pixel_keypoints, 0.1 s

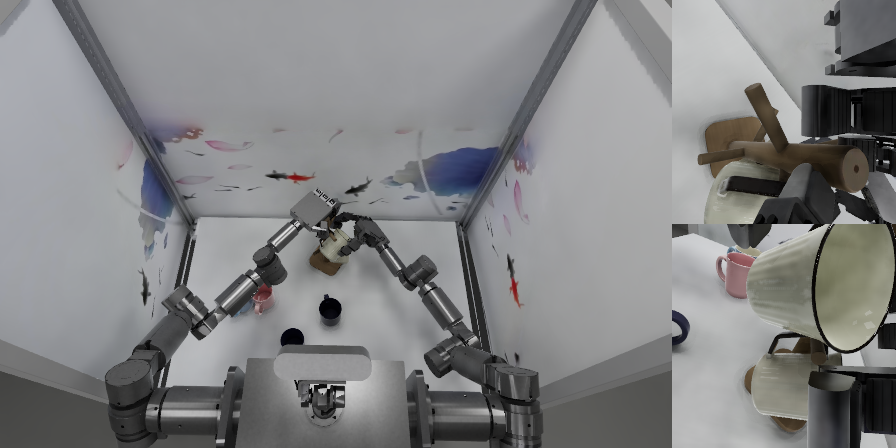R 23 63 1395, -80 49 33, 5 61 -79, 101, tips -61 -39 150, -92 -153 147, -67 -173 144, -6 -90 64. L -34 -10 1352, 14 51 85, 26 -84 47, 0, tips -57 96 113, -59 121 118, -22 94 84, -11 105 32. Camera 1418, 1 -54 -84

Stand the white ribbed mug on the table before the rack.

R534503501505509504507545497t500500500i500501500m500501500r500500499 L485467500t500500500i500500500m500500500r500500500
